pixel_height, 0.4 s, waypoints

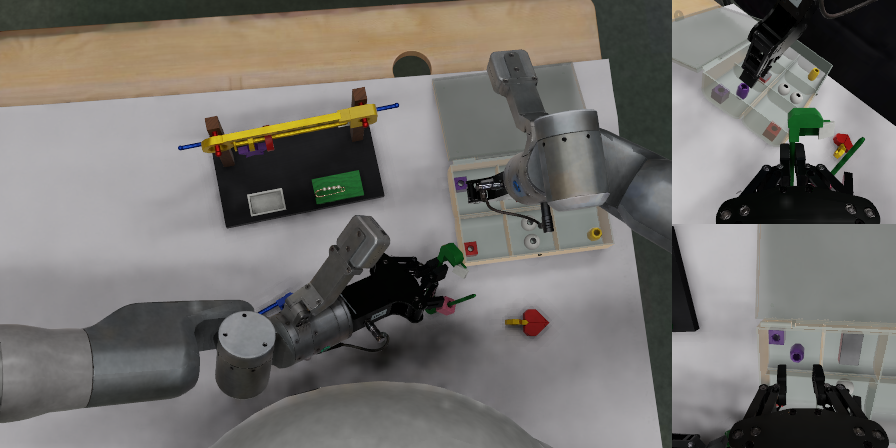R 185 1110 248, -13 99 10, 98 12 14, 24. L 115 1099 154, 82 39 41, 55 -37 -75, 5. Camera 1190, 0 98 19, 100 0 0

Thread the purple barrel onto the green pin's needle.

R486198056499500500499 L435270091500500500495
